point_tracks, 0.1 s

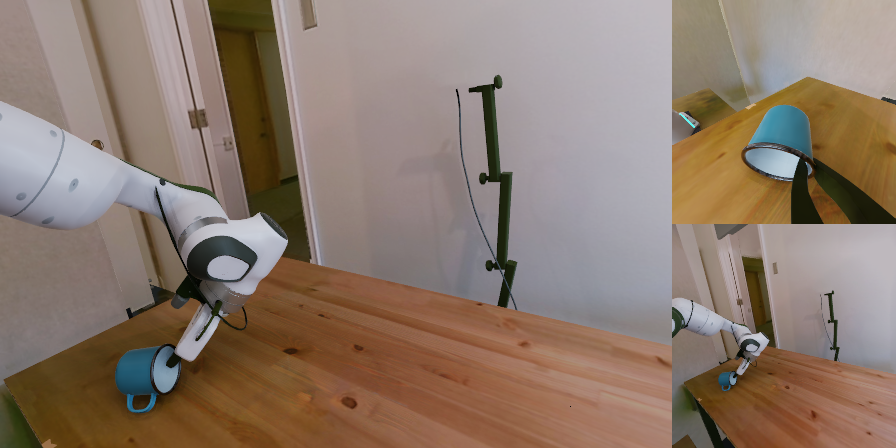R -317 265 739, -61 77 18, -7 -28 96, 10. Camera 475, -13 -94 -31
0: (206.7, 315.6, 0.717)
1: (170.2, 365.4, 0.724)
2: (175.5, 355.8, 0.753)

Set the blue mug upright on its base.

0: (203.7, 315.9, 0.715)
1: (169.2, 363.8, 0.730)
2: (173.0, 357.3, 0.749)
